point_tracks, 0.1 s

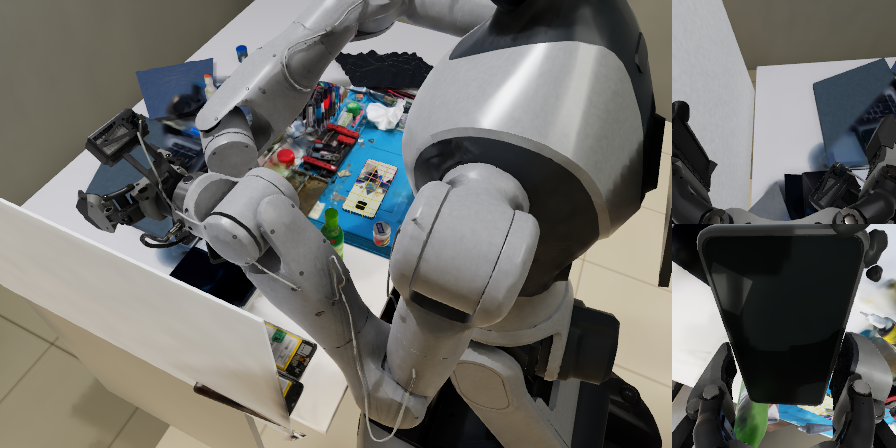R -165 19 978, -1 61 79, -32 -75 58, 78. L -308 -65 728, -85 -23 47, 48 -68 55, 121. Camera 868, 0 -62 -78
0: (239.7, 192.2, 0.882)
1: (254.7, 254.6, 0.949)
2: (243.0, 214.8, 1.006)
10: (177.5, 195.2, 0.672)
11: (150.9, 147.8, 0.766)
12: (79.2, 211.6, 0.690)

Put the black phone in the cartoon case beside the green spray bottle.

0: (237.1, 206.0, 0.863)
1: (248.4, 265.2, 0.934)
2: (245.5, 231.1, 0.981)
10: (177.4, 195.1, 0.671)
11: (150.9, 147.9, 0.766)
12: (79.2, 211.7, 0.690)
